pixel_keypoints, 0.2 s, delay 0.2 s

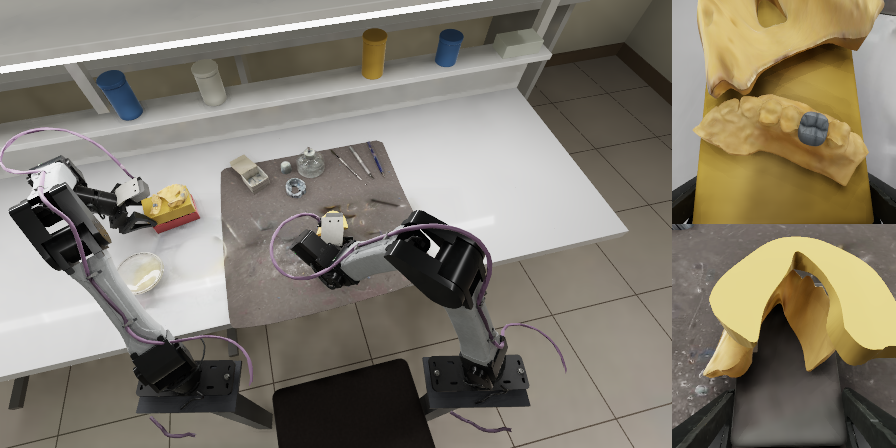R -10 48 969, 0 -30 96, 100 -3 -1, 54. L -499 -30 984, 59 18 78, 41 77 -49, 70. Camera 861, -2 -54 -84

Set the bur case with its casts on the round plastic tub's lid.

R496553500490528500502526501 L269470509317495519315476498
